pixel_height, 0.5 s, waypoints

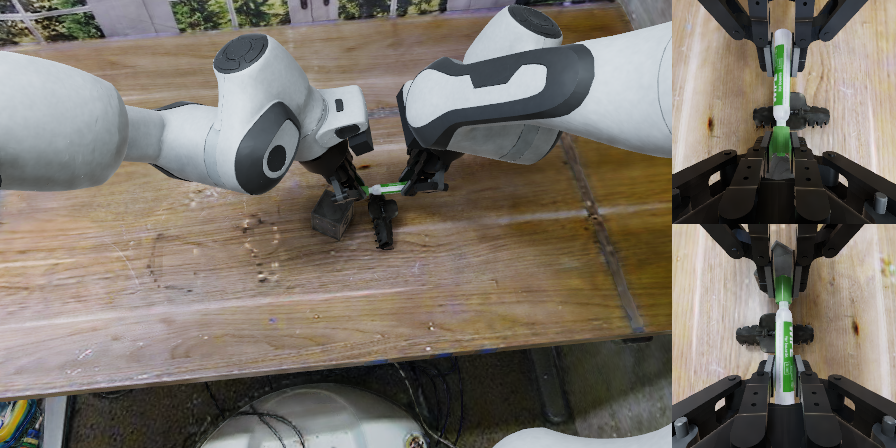R 117 787 528, -34 94 -4, -11 1 99, 16. L 30 787 518, 42 91 4, 11 -1 -99, 15. Camera 892, 0 87 50, 100 0 0

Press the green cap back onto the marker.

R409182105500499500484 L357187105500500500485
